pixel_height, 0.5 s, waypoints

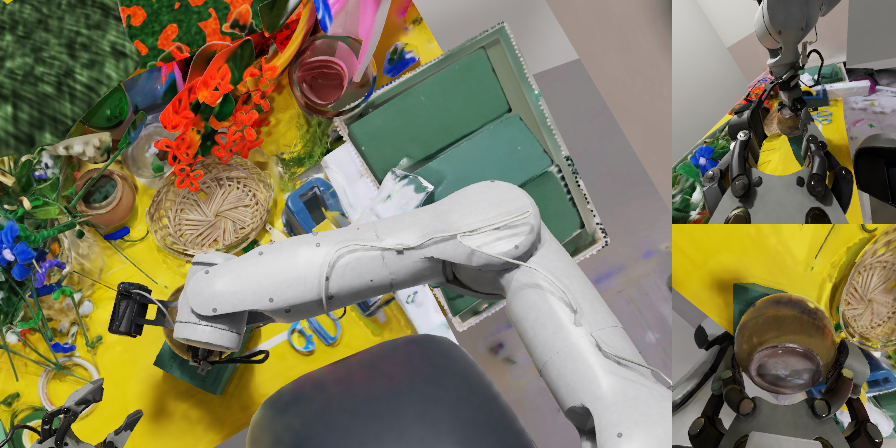R -184 1159 92, -21 98 0, 16 4 99, 119. L -265 1018 -20, 68 -7 73, 71 34 -62, 46. Camera 1281, 0 98 19, 100 0 0

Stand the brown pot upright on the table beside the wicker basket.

R198300192463499550459 L120401263500500500499
